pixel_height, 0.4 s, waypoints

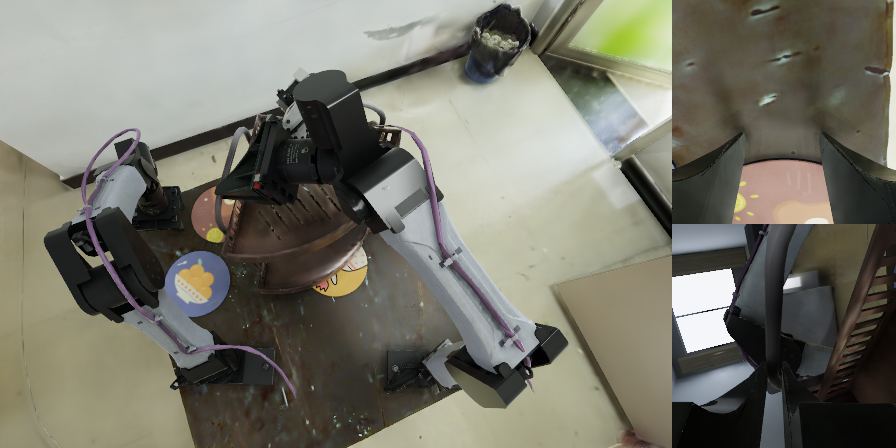R -148 431 197, -91 37 17, 38 93 -2, 11. L -398 822 291, -25 97 -5, -16 1 99, 55. Camera 838, 0 95 32, 100 0 0

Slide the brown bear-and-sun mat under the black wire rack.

R249184416500504504489 L178219013499499500501
